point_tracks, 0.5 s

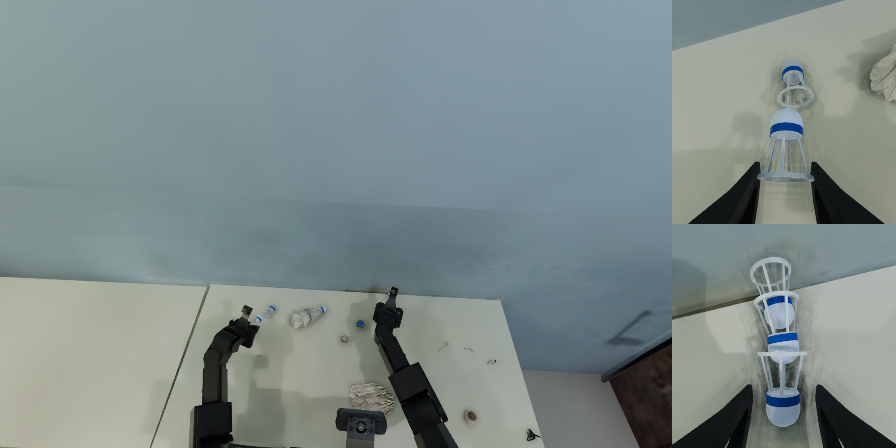R 208 343 1366, 20 7 98, 95 24 -21, 45. L -306 378 1283, 28 -1 96, 91 32 -26, 35. Camera 1257, 1 -68 -73
0: (387.5, 317.1, 1.249)
1: (381.0, 308.9, 1.373)
2: (397.3, 313.8, 1.359)
10: (234.7, 337.2, 1.168)
11: (259.4, 329.6, 1.275)
12: (246.7, 323.6, 1.290)

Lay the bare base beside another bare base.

0: (387.6, 318.2, 1.251)
1: (385.0, 311.2, 1.372)
2: (393.0, 313.6, 1.365)
10: (237.2, 341.1, 1.187)
11: (263.7, 335.0, 1.292)
12: (246.6, 326.9, 1.313)
